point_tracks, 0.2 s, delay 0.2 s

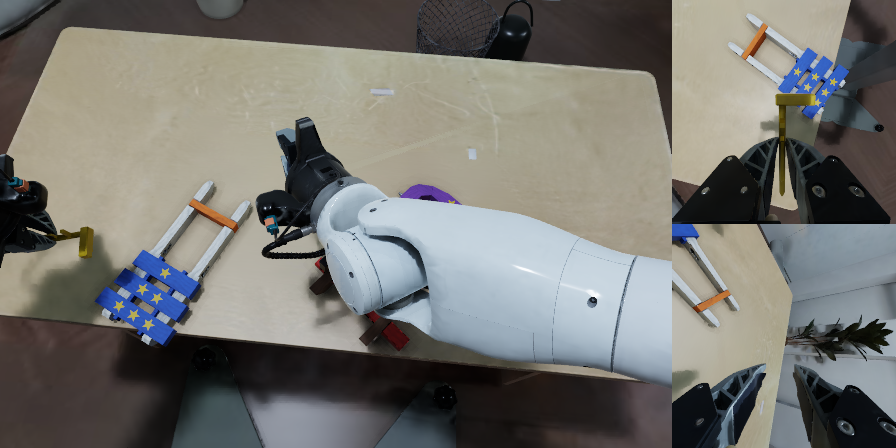R -62 -97 631, -46 -51 72, -10 -78 -62, 32. L -385 18 651, 14 34 93, 12 93 -35, 7. Camera 745, 0 -41 -91
0: (330.3, 192.2, 0.545)
1: (291.4, 166.3, 0.647)
2: (285.1, 131.5, 0.615)
10: (-25.7, 204.0, 0.539)
11: (47.9, 247.0, 0.646)
12: (49.7, 228.2, 0.656)

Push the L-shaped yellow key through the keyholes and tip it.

0: (327.9, 184.6, 0.547)
1: (279.8, 138.1, 0.629)
2: (261.6, 115.0, 0.583)
10: (23.7, 151.2, 0.502)
11: (104.5, 195.2, 0.611)
12: (104.0, 180.7, 0.617)
